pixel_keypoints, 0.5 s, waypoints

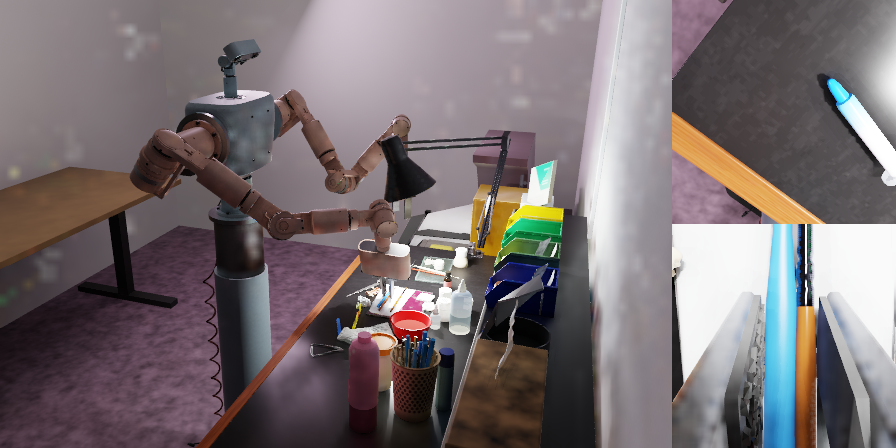R 160 210 1918, 12 77 62, 93 13 -35, 15. L 238 -46 2269, 4 94 35, 37 31 -87, 82. Camera 880, 0 -94 -34

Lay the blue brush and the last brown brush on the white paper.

R549558500544599501560603498 L565434500
